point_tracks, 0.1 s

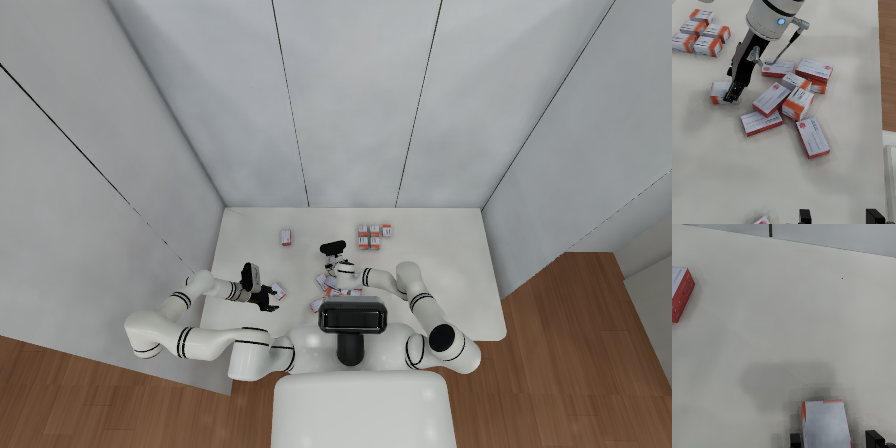R 1 165 1472, -10 1 100, 97 -23 10, 57. L -226 275 1276, 55 31 78, 21 85 -49, 49. Camera 1396, -2 -50 -87
0: (339.3, 266.8, 1.352)
1: (327.3, 265.9, 1.468)
2: (345.2, 261.4, 1.475)
10: (249.1, 294.7, 1.183)
11: (274.8, 309.1, 1.259)
12: (272.4, 290.9, 1.293)

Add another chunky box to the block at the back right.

0: (338.2, 266.3, 1.364)
1: (326.0, 265.5, 1.479)
2: (344.3, 260.8, 1.487)
10: (249.1, 294.7, 1.183)
11: (274.8, 309.2, 1.259)
12: (272.4, 290.9, 1.293)
